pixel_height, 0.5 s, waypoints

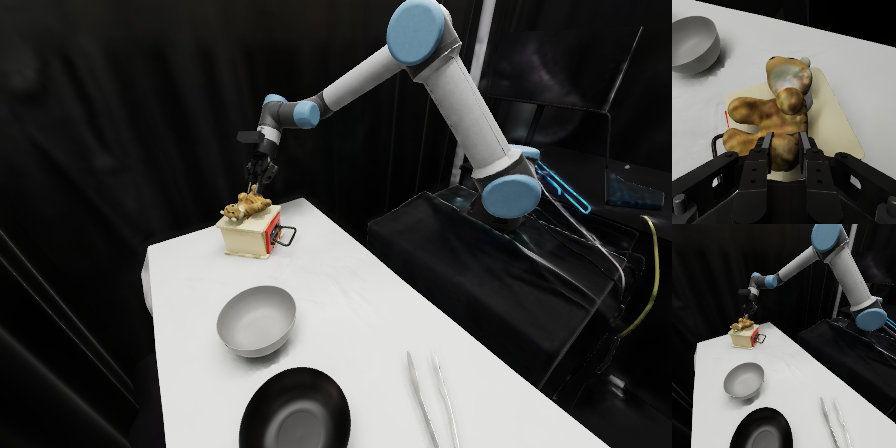R -267 372 783, -23 76 -60, -86 12 49, 22. Camera 549, -2 55 84, 100 3 0

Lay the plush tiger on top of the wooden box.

R255189177500500500538
